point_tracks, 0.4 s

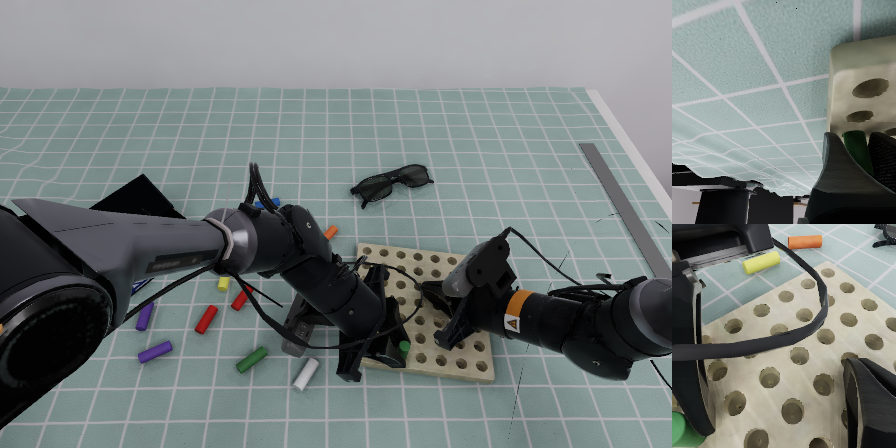R 131 93 608, -62 -10 78, 69 -56 47, 0. L 74 157 546, 59 65 49, 30 -73 61, 21. Camera 554, 2 -63 -78
0: (510.7, 313.4, 0.514)
1: (426.1, 295.4, 0.603)
2: (434.5, 286.4, 0.613)
10: (339.7, 295.3, 0.488)
11: (399.2, 335.2, 0.559)
12: (392.0, 365.4, 0.534)

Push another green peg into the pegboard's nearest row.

0: (511.2, 315.0, 0.514)
1: (427.1, 298.6, 0.604)
2: (435.5, 289.5, 0.614)
10: (325.5, 284.3, 0.457)
11: (386.7, 321.1, 0.537)
12: (374.5, 352.4, 0.518)
